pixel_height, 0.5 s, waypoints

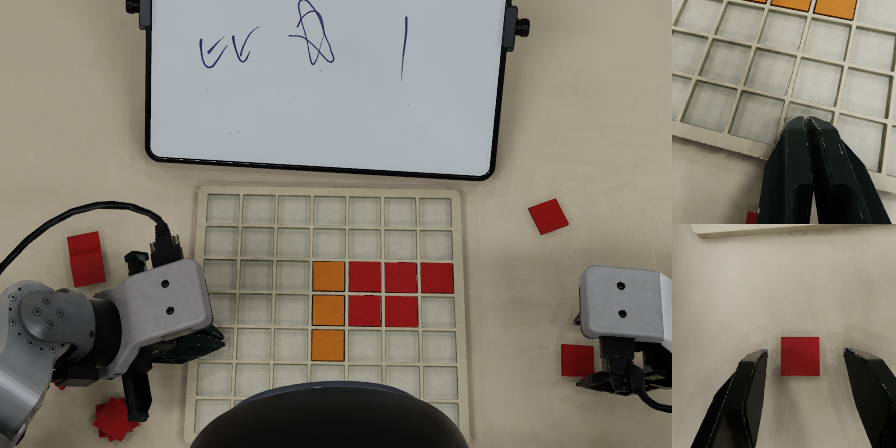R 211 843 252, -57 82 3, 4 -1 100, 46. L -83 850 260, 69 70 17, 23 1 -97, 2. Camera 864, 2 92 39, 100 -2 0

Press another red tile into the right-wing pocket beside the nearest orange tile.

R591356019498501500499 L212345011498500500500
